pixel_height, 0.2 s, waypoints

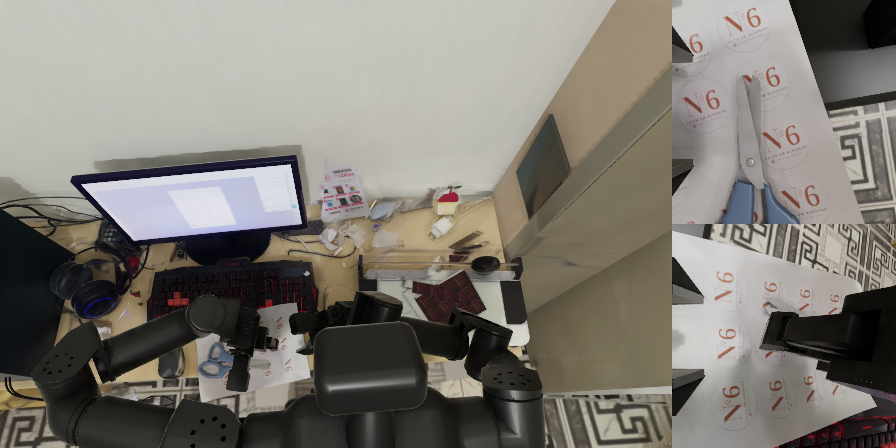R -120 1120 197, -65 74 -16, -24 0 97, 50. L -231 1119 184, 0 100 0, -99 0 11, 71. Camera 1166, -2 90 44, 100 2 0

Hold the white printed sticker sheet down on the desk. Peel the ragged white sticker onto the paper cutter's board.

R300340046500500500495 L259345047500500500498
